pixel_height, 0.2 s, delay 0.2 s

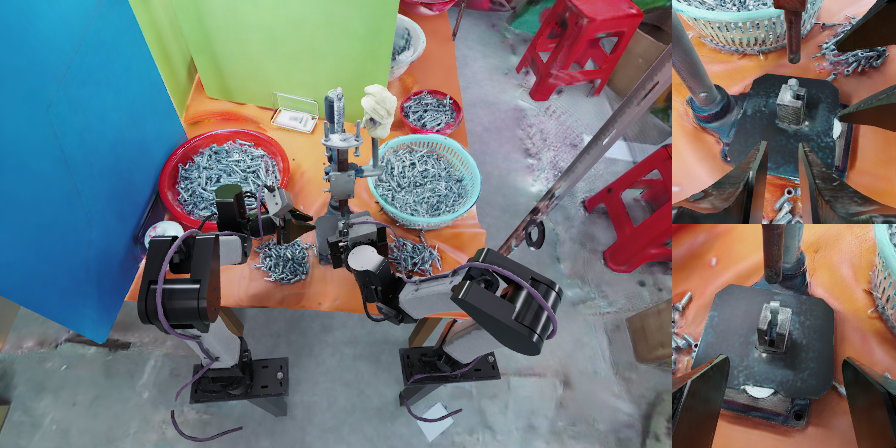R 32 797 446, -23 23 94, 96 -6 26, 78. L -72 773 476, 94 14 32, 32 3 -95, 21. Camera 894, -1 85 52, 100 1 0

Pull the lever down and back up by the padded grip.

R361230163488499495499 L310224120497504499501
